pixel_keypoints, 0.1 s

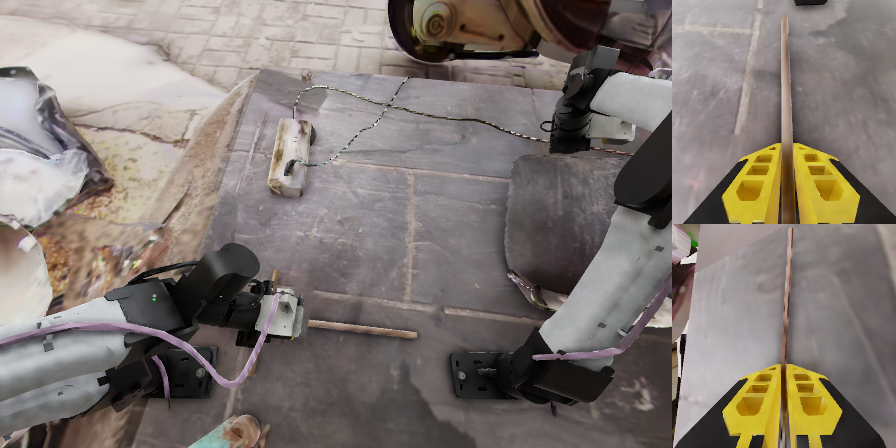R 553 -191 651, 61 15 78, -16 98 -7, 5. L -73 175 493, 70 37 61, -11 90 -42, 11. Camera 548, 0 -39 -92

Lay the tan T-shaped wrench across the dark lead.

R734347500731375500730386500 L397599416464624437466606428
